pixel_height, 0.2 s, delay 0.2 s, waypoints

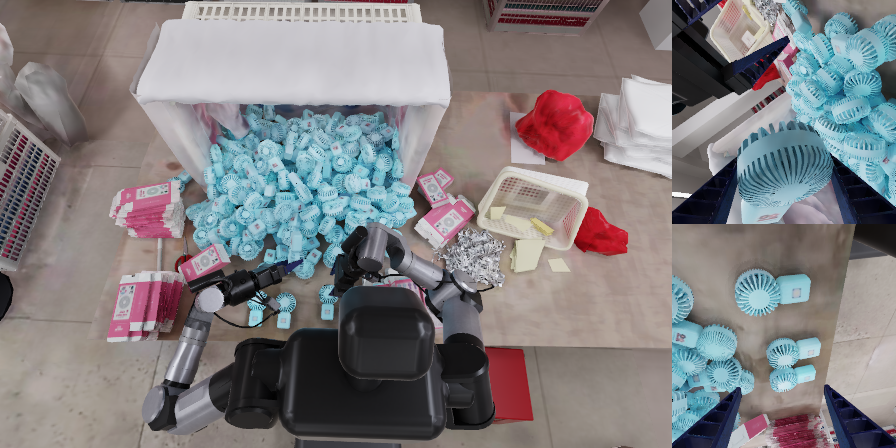R -3 1124 288, -33 94 -13, -5 -15 -99, 70. L -116 1053 342, 82 34 47, -50 81 29, 72. Camera 1348, 1 91 41, 100 -1 0

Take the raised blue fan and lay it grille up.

R329273272487509514499 L307271287505499480459
